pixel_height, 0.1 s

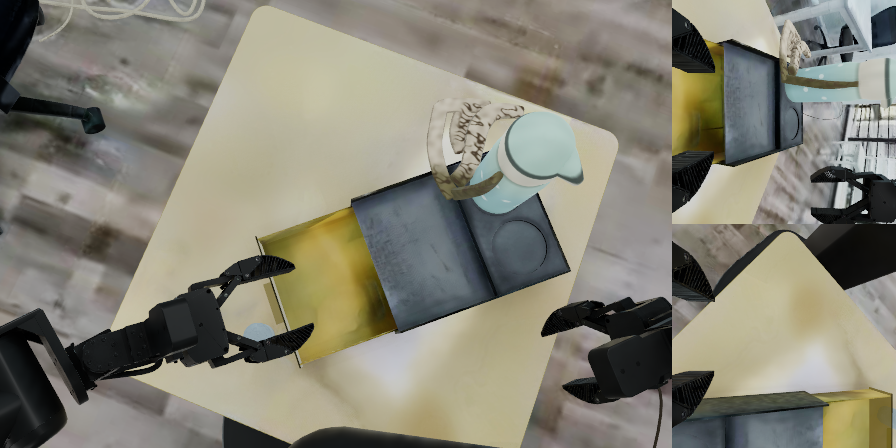R 283 823 -19, -40 90 -15, -34 0 94, 62. L -49 812 54, 86 42 29, 32 1 -95, 70. Camera 967, 0 98 18, 100 0 0

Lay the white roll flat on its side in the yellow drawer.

R563357143500500500499 L260324125498503505492
